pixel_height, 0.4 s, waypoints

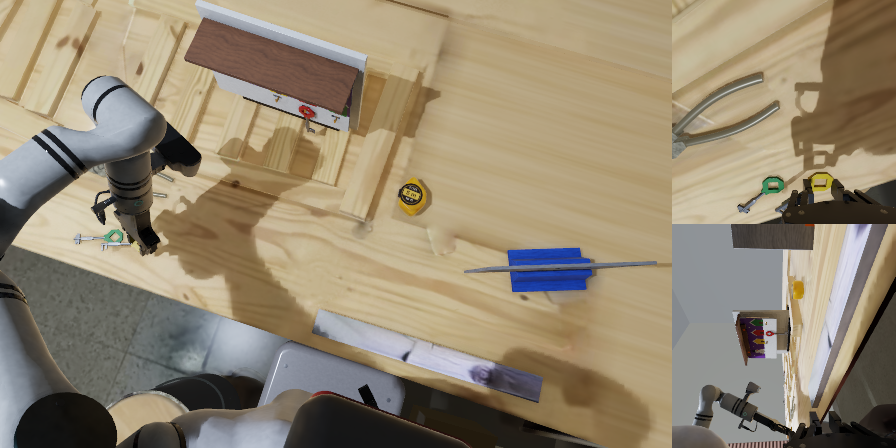R 50 768 -112, -47 6 88, 3 100 -5, 17. L -345 754 141, -30 90 -32, 72 -1 -70, 28. Camera 794, 0 97 22, 100 0 0

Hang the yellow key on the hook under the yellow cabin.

R367395027500500500501 L171209071525475464487
